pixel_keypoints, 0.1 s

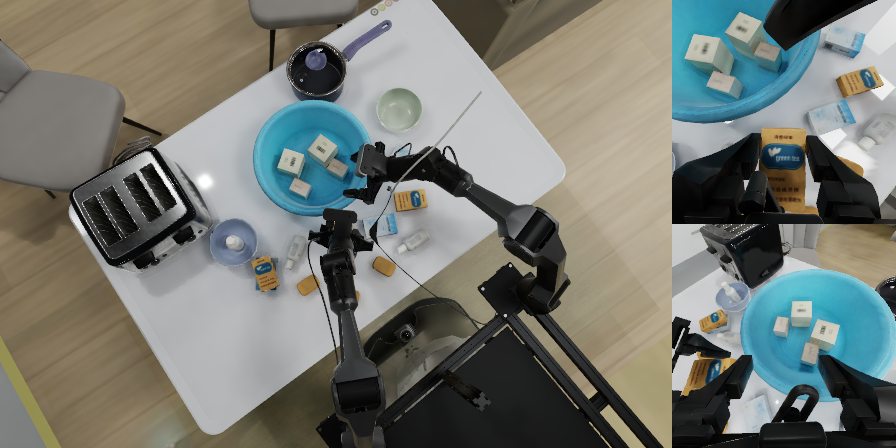R 42 -119 1118, -71 7 70, 20 -94 29, 79. L 16 18 1154, 6 -32 95, 98 18 0, 49. Camera 1258, 0 -16 -99

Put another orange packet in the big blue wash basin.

R567421508528462514533408512 L502531466515501467491497466
